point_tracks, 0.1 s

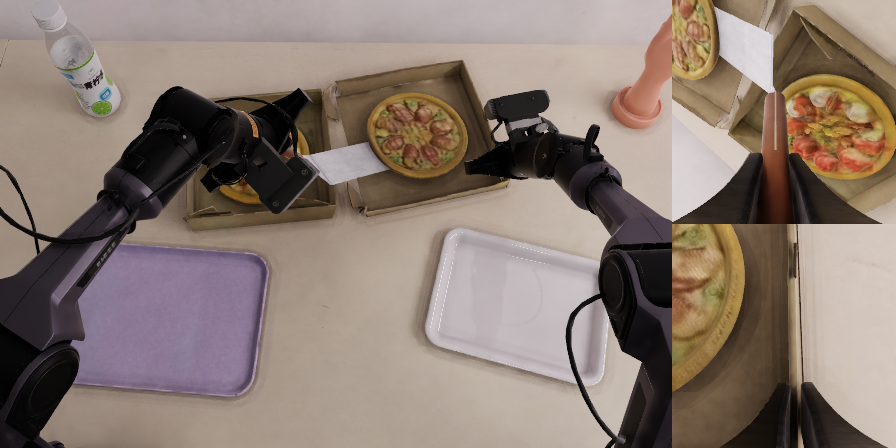R 268 -108 961, -10 -11 99, 98 -20 7, 6. L -77 -99 777, 25 -4 97, -74 63 21, 15. Camera 874, -1 -41 -91
0: (533.6, 156.6, 0.842)
1: (494.4, 158.6, 0.960)
2: (509.6, 155.6, 0.962)
10: (239.6, 138.6, 0.661)
11: (266.9, 157.0, 0.781)
12: (286.5, 139.1, 0.773)

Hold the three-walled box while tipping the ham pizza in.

0: (533.0, 156.6, 0.844)
1: (495.7, 160.2, 0.962)
2: (507.5, 157.8, 0.964)
10: (227.5, 150.0, 0.653)
11: (260.4, 164.4, 0.771)
12: (271.5, 154.1, 0.767)
